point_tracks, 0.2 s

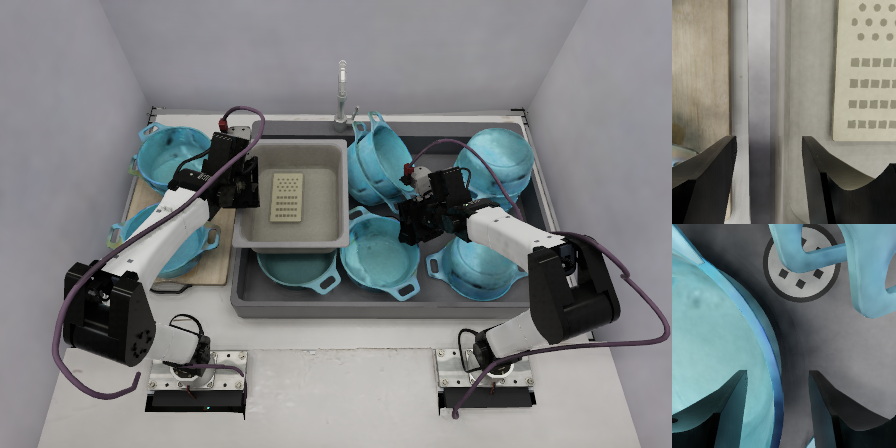R 174 27 1026, -43 3 90, 85 -33 42, 38. L -208 -60 954, -2 -18 98, 100 -1 2, 42. Camera 975, 2 -50 -87
0: (441.9, 234.7, 0.918)
1: (399.5, 239.5, 1.014)
2: (418.3, 231.1, 1.038)
10: (229.9, 204.1, 0.835)
11: (256.1, 196.9, 0.954)
12: (227.9, 197.1, 0.953)

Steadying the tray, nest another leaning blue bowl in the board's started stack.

0: (439.0, 234.2, 0.924)
1: (397.1, 237.8, 1.020)
2: (416.4, 229.2, 1.044)
10: (229.5, 204.8, 0.838)
11: (255.4, 198.1, 0.957)
12: (227.2, 198.3, 0.956)
